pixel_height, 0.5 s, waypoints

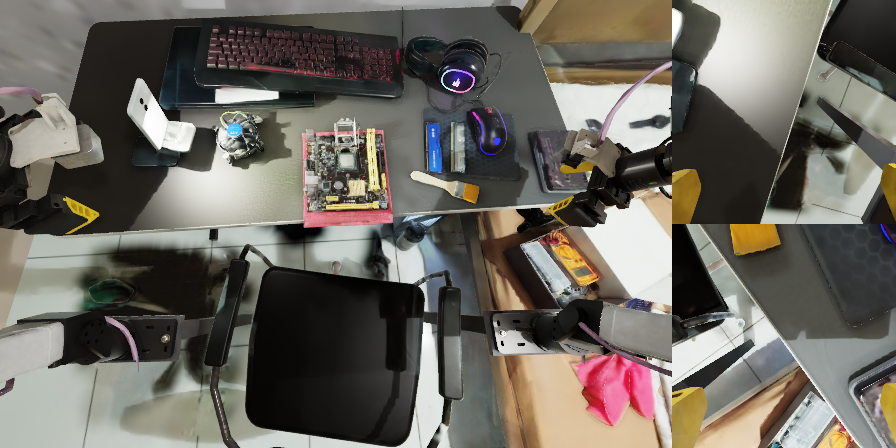R 426 450 206, -30 94 15, 49 2 87, 93. L -364 360 166, 23 97 8, 39 -1 -92, 94. Camera 547, 1 96 29, 100 -1 0

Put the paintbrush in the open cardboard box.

R490171097505484511501 L083186187500500500501
